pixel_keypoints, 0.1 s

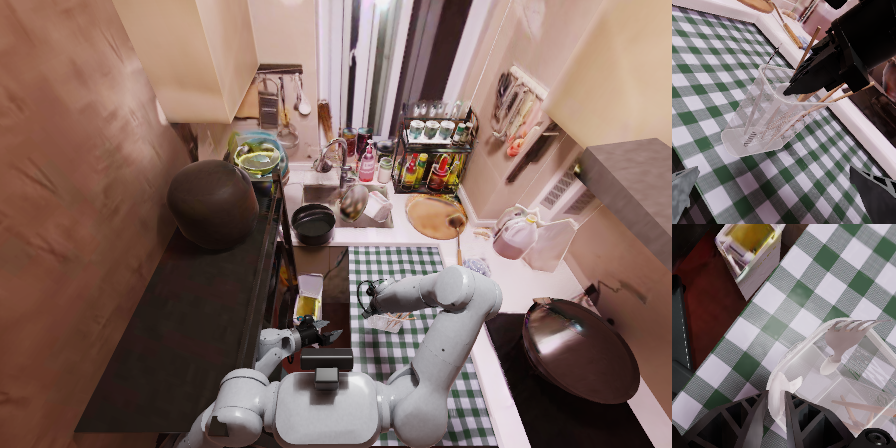R 150 349 1106, -11 46 88, 82 -45 34, 8. L -9 388 1015, 80 -4 59, 59 9 -80, 83. Camera 1234, 2 -66 -75

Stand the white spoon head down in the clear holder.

R544619500535630502538626498 L470669500
